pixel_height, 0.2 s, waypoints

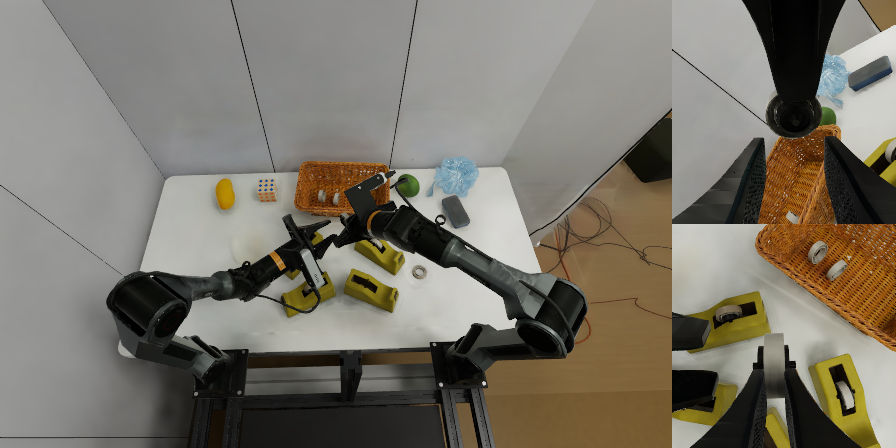R 24 708 435, -40 75 52, 80 0 60, 10. L -31 726 421, 79 3 61, 43 67 -60, 33. Camera 974, -1 86 52, 100 2 0

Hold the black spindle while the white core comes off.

R351221267500501500490 L330230248500500500501
